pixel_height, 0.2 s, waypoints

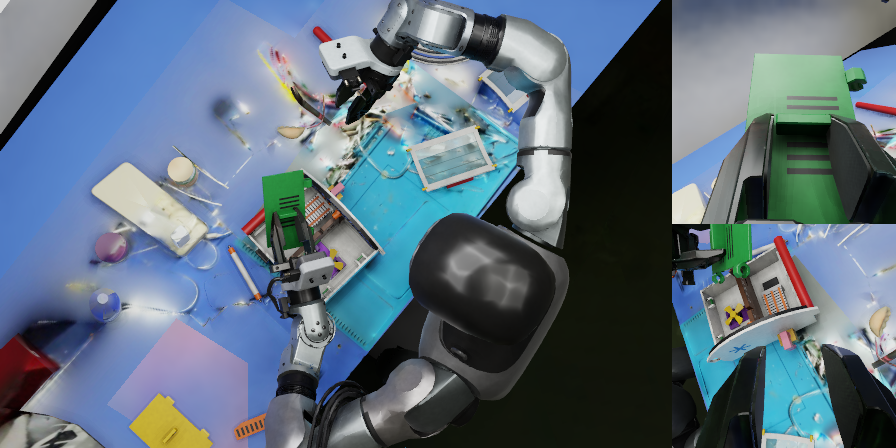R 15 974 346, -49 72 -49, -36 35 87, 29. L -73 1030 198, -22 -13 97, 91 34 25, 28. Camera 1206, 0 98 18, 100 0 0

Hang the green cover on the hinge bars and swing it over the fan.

R346110233500500500501 L308203178500516508472
